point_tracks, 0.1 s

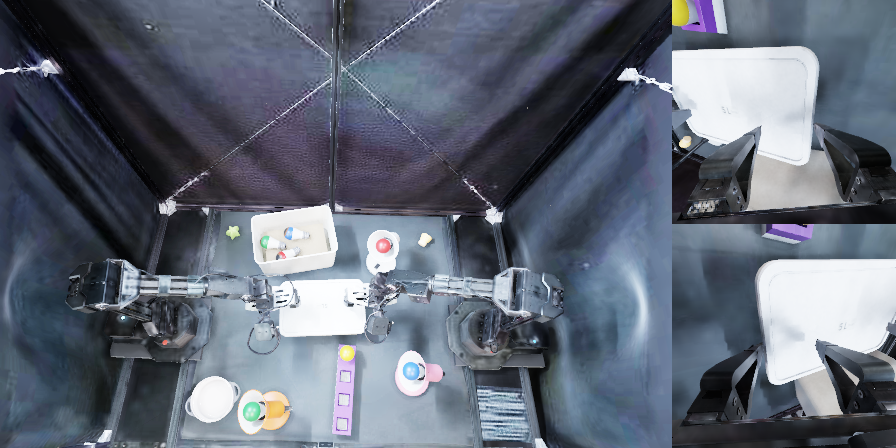R 62 236 1141, -39 43 81, -92 -12 -38, 62. L -143 239 1128, 36 39 85, -93 20 31, 62. Camera 1230, 3 -44 -90
0: (375.7, 291.5, 1.043)
1: (368.7, 303.4, 1.156)
2: (344.1, 302.2, 1.125)
10: (266.9, 295.2, 1.027)
11: (275.5, 306.5, 1.141)
12: (300.3, 302.9, 1.116)

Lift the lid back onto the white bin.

0: (375.9, 286.5, 0.998)
1: (366.6, 299.0, 1.111)
2: (341.4, 297.2, 1.077)
10: (266.6, 289.8, 0.984)
11: (277.7, 301.7, 1.098)
12: (302.5, 297.5, 1.070)
